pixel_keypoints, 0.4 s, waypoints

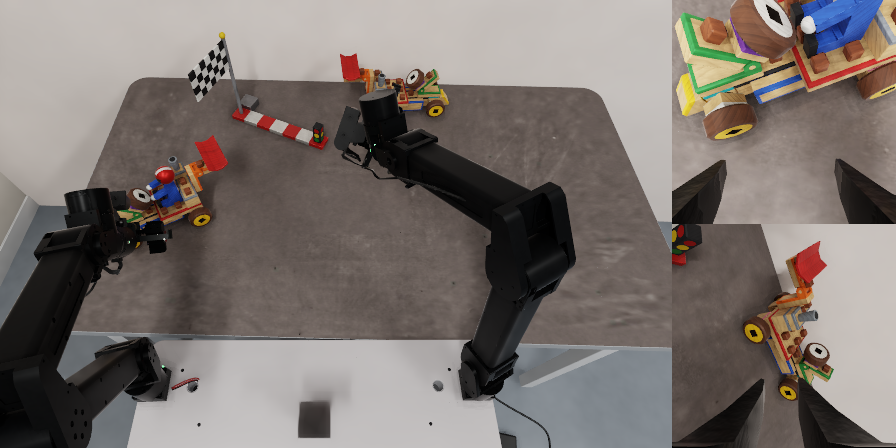R 86 -221 860, -2 -48 88, 34 -83 -45, 19. L -400 29 826, -13 -4 99, 99 -10 12, 64. Camera 836, 1 -52 -86

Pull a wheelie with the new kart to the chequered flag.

R625397439604402455615384468 L283541533321517530276535520
